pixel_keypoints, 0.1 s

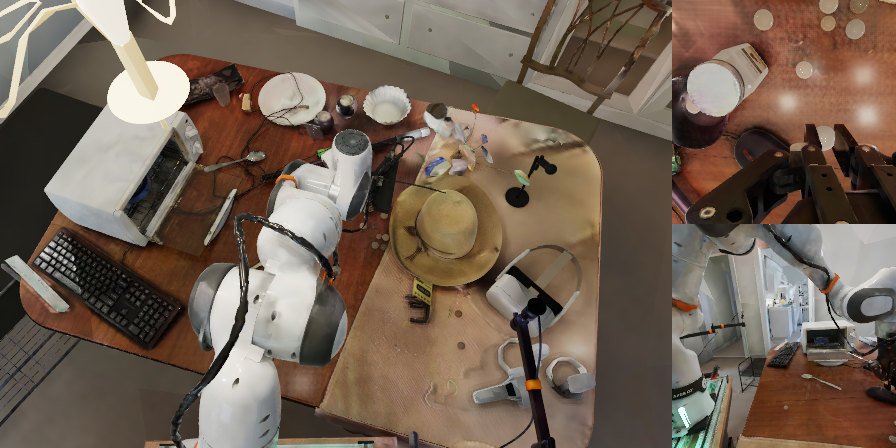R 43 -41 1276, 4 35 93, -22 92 -34, 18. Camera 1251, -1 -45 -89

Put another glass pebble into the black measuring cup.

R510402522513428518510437524
